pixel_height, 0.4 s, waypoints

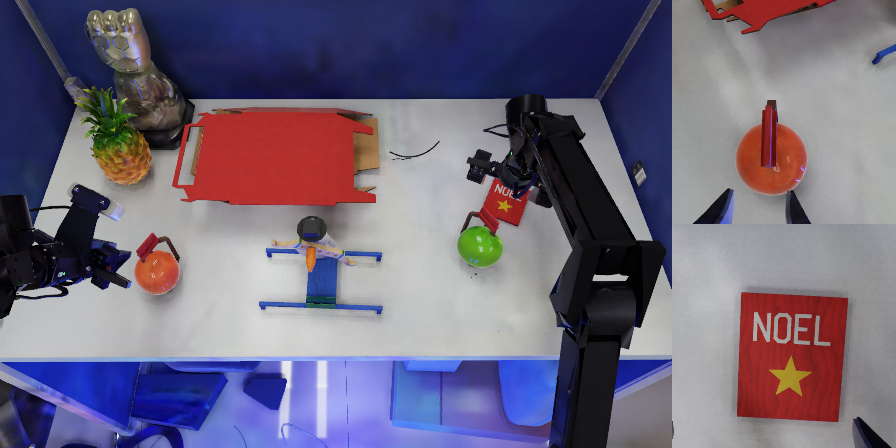R 321 774 550, 12 94 32, 92 2 -40, 84. L -327 671 362, 32 76 57, 88 -1 -48, 25. Camera 846, 0 85 52, 100 0 0

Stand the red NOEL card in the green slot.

R511192066499505498502 L117253175499500499501
